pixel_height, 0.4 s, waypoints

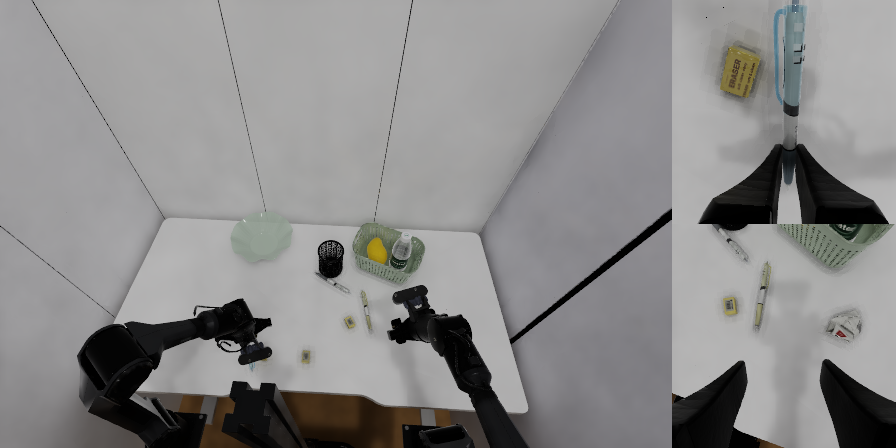R 191 782 317, -14 88 45, 96 0 30, 59. L -236 917 334, -14 98 17, -94 -8 -33, 10. Camera 965, 1 78 63, 100 -2 0

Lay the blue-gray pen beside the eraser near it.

R407323182500500500501 L246340019500538507494
